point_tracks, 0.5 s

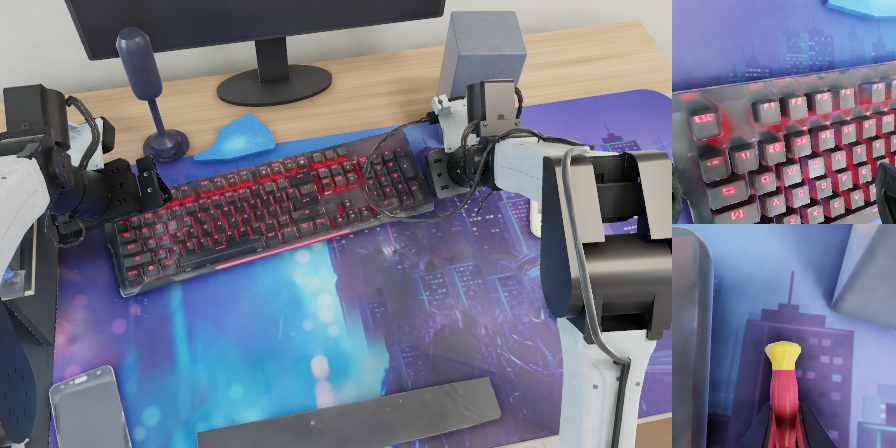R 162 -80 952, -21 -3 98, 95 -26 19, 12. L -271 -24 829, 22 10 97, 94 -31 -18, 98. Camera 751, 0 -57 -82
0: (476.2, 166.1, 0.834)
1: (432.7, 173.8, 0.949)
2: (452.2, 168.6, 0.955)
10: (74.5, 192.2, 0.712)
11: (170.3, 191.5, 0.818)
12: (92.2, 219.1, 0.839)

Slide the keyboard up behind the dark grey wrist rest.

0: (477.5, 159.3, 0.825)
1: (426.7, 167.6, 0.937)
2: (458.6, 158.8, 0.947)
10: (74.5, 192.2, 0.712)
11: (170.6, 191.4, 0.818)
12: (92.2, 219.1, 0.839)
